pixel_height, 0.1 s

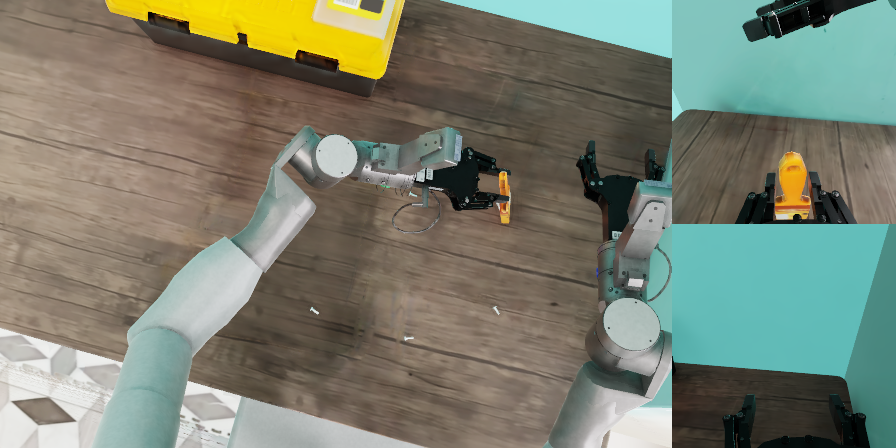R 378 1070 321, 14 27 95, 99 0 -14, 70. L 239 1181 308, 96 27 -10, -10 0 -99, 31. Camera 1325, 0 98 21, 100 0 0

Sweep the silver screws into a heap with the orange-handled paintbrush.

L478180142500502501469
